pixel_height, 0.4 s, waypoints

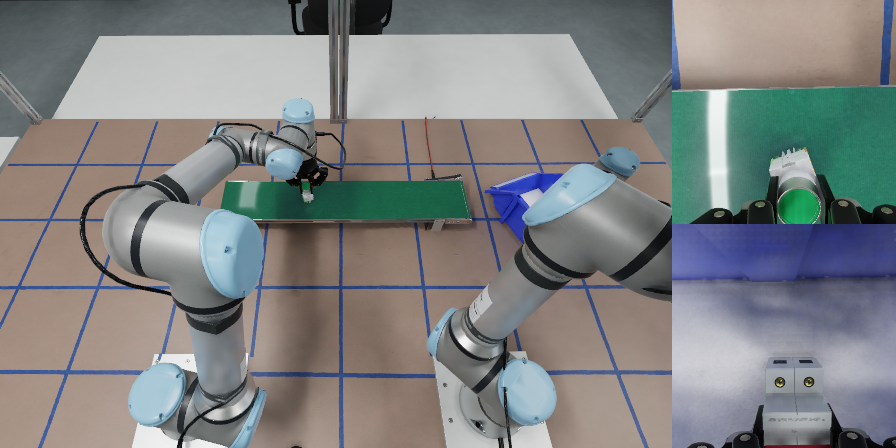R 656 957 579, 0 100 1, 37 1 -93, 37. L -93 908 691, 0 100 -1, 100 0 0, 28. Camera 956, 0 85 53, 100 0 0

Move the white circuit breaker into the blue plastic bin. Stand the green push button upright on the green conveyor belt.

R556227010500500499519 L307187058501500500519
